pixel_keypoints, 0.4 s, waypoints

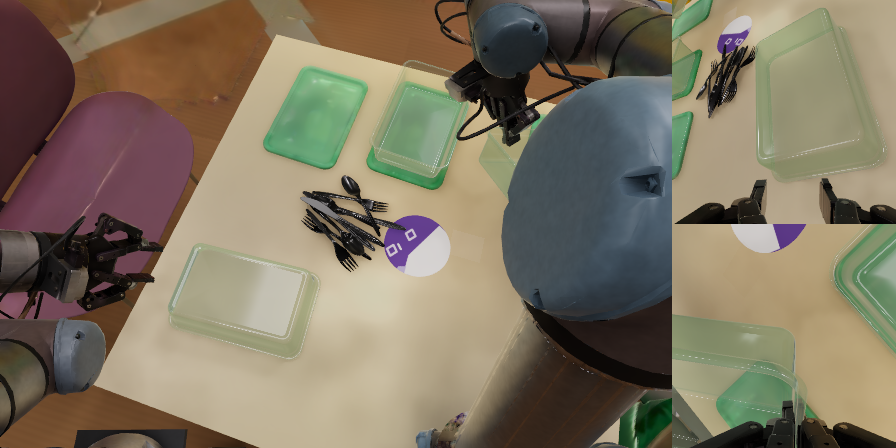R 304 -152 796, 37 60 71, -38 -61 70, 3. L -292 60 716, 55 8 83, -31 95 11, 45. Camera 769, 0 -42 -91

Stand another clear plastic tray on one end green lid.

R719246615732331591731323583 L236556500309588501320526500
